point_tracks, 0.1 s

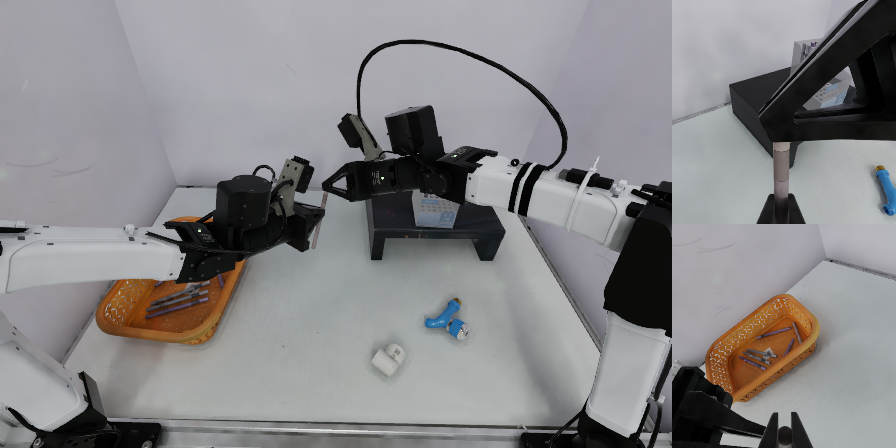R -13 -72 640, -85 7 52, 50 -16 85, 7. L -34 -21 650, 64 -27 72, 76 37 -53, 8. Camera 668, 1 -75 -66
0: (388.1, 176.6, 0.578)
1: (325.1, 186.3, 0.628)
2: (332.6, 185.3, 0.651)
10: (269.8, 230.7, 0.564)
11: (323.7, 215.6, 0.643)
12: (313.0, 210.4, 0.658)

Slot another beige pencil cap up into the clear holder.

0: (388.0, 176.9, 0.578)
1: (326.1, 186.3, 0.632)
2: (331.6, 185.6, 0.649)
10: (268.3, 231.3, 0.561)
11: (326.1, 217.4, 0.635)
12: (308.6, 208.8, 0.660)
